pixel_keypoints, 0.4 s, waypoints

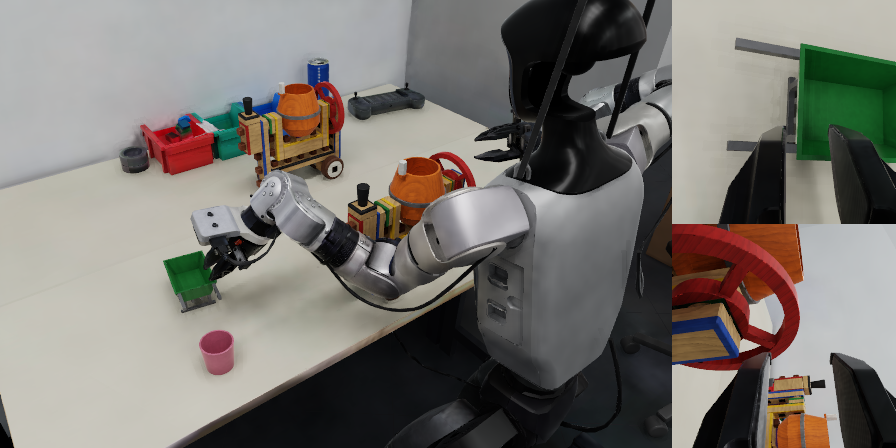R 238 -125 916, -96 22 -20, -11 -90 -43, 26. L -189 69 853, -68 63 38, -43 -76 49, 18. Camera 625, 0 -82 -57

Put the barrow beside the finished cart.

R709366500645409502645365499 L428490500374549498381576501
